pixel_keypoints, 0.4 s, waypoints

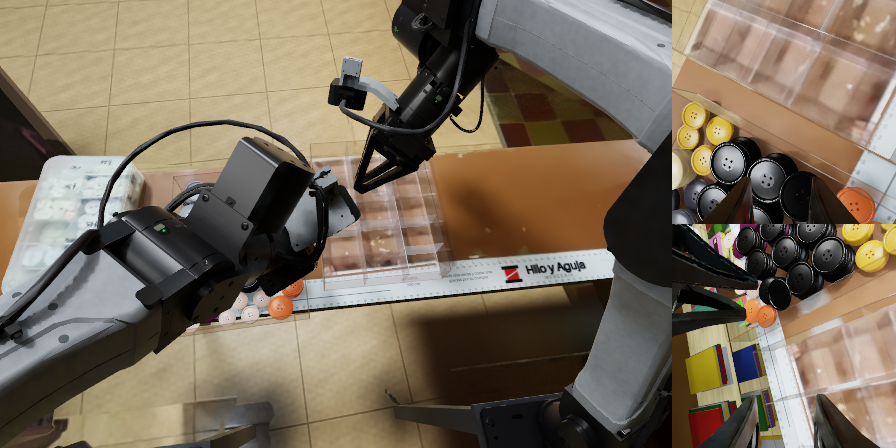R 36 -59 485, -58 67 46, 11 -50 86, 29. L -54 13 493, 22 -8 97, 53 84 -6, 29. Camera 558, 5 -42 -91

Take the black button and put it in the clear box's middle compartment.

R595315504527440508529419499 L412540506466550504440486504
